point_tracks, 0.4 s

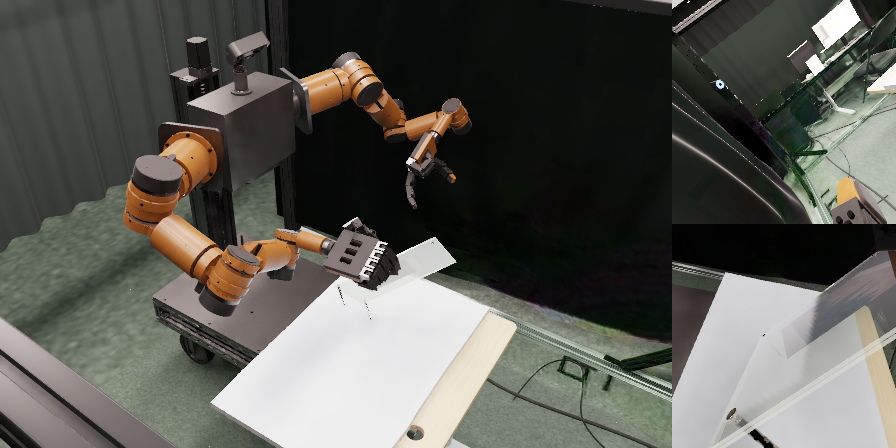R 153 126 1732, 51 41 76, -40 -66 63, 0, tips -101 -88 132, -88 -100 135, -56 -95 108, -37 -90 43, -19 -110 34. L 406 -152 2296, 77 60 -21, -55 47 -69, 151, tips -94 46 167, -183 208 115, -159 232 111, -37 91 43, -19 109 35. Camera 1351, 0 -83 -56
0: (369.8, 252.4, 1.641)
1: (391.0, 270.6, 1.726)
2: (387.8, 265.6, 1.739)
3: (-0.101, -0.088, 0.132)
4: (-0.088, -0.100, 0.135)
5: (-0.056, -0.095, 0.108)
6: (-0.037, -0.090, 0.043)
7: (-0.019, -0.110, 0.034)
10: (417.7, 165.6, 2.322)
11: (433.0, 193.6, 2.238)
12: (452.5, 174.6, 2.355)
13: (-0.094, 0.046, 0.167)
14: (-0.183, 0.208, 0.115)
15: (-0.159, 0.232, 0.111)
16: (-0.037, 0.091, 0.043)
17: (-0.019, 0.109, 0.035)

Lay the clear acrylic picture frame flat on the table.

0: (380.8, 235.7, 1.650)
1: (398.5, 258.8, 1.732)
2: (394.3, 255.1, 1.746)
5: (-0.055, -0.095, 0.108)
6: (-0.038, -0.091, 0.042)
14: (-0.183, 0.207, 0.115)
15: (-0.159, 0.231, 0.111)
16: (-0.037, 0.091, 0.042)
17: (-0.019, 0.109, 0.034)
